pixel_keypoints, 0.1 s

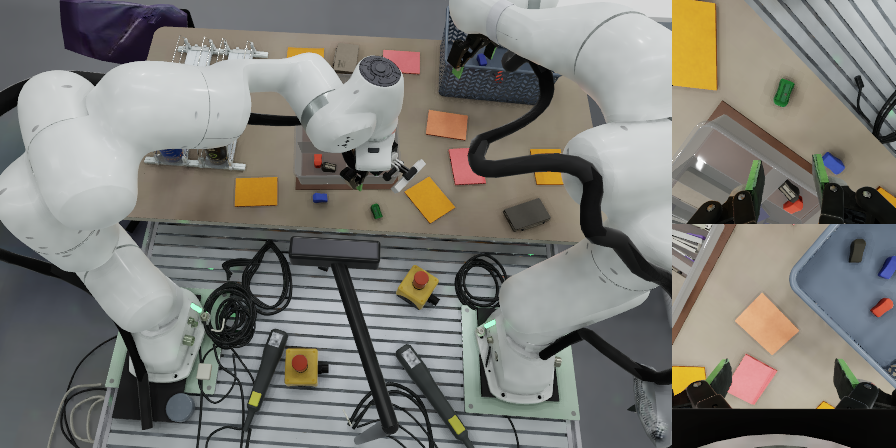R 307 -357 1141, 0 41 91, 81 -53 24, 88. L 65 -100 1114, 0 41 91, -70 65 -30, 46. Camera 1082, 1 -41 -91

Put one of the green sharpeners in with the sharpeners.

R649205499617282499652250499 L547420517530469519552451512
